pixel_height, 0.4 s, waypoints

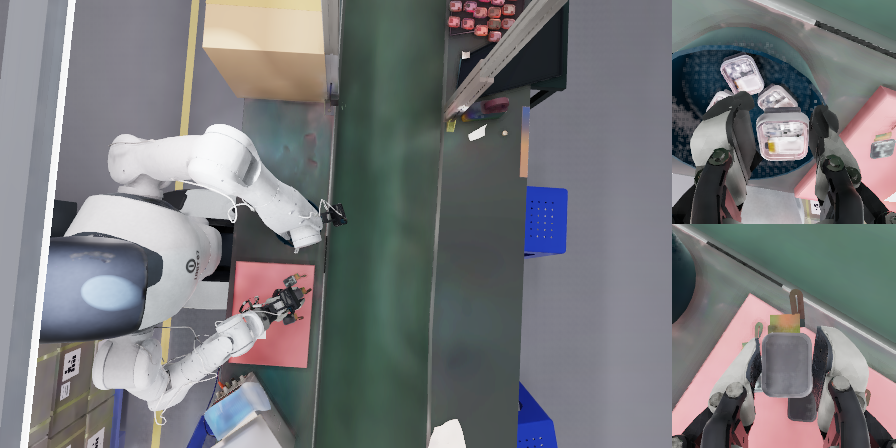R -127 1160 -175, 67 64 39, 48 3 -88, 37. L -81 1177 40, 4 100 1, 31 -1 -95, 37. Camera 1281, 0 100 5, 100 0 0

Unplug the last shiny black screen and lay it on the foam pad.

R289334087491520519463 L291226084501538497463
